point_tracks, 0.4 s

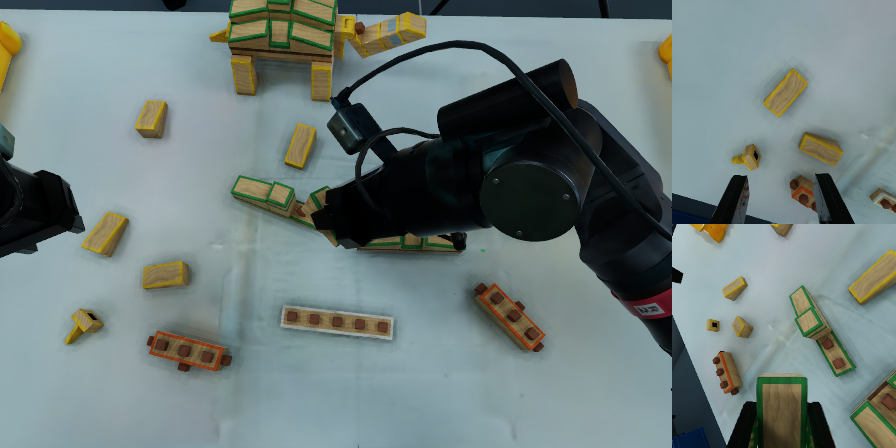R -2 -14 492, -68 14 72, 63 -37 68, 31. L -333 10 486, -1 29 96, 91 -40 13, 47. Camera 623, 1 -29 -96
0: (418.1, 192.3, 0.406)
1: (319.9, 220.3, 0.475)
2: (347.4, 204.9, 0.509)
10: (-37.6, 195.5, 0.371)
11: (78.0, 221.1, 0.490)
12: (20.5, 244.2, 0.481)

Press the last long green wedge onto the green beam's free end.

0: (393.0, 187.8, 0.427)
1: (328.9, 209.8, 0.526)
2: (336.2, 197.4, 0.533)
10: (-39.1, 194.7, 0.371)
11: (77.0, 220.2, 0.490)
12: (18.7, 243.7, 0.481)
